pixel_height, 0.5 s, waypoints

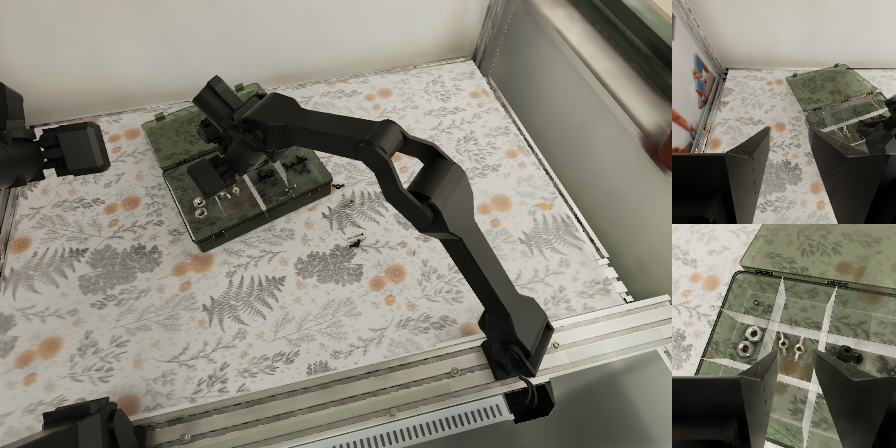R -201 625 516, -44 84 32, 71 10 70, 31. L -392 434 392, -16 67 73, 98 1 21, 35. Camera 716, 0 84 54, 100 0 0

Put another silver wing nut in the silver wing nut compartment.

R331166093493549491501 L051153282500500500499
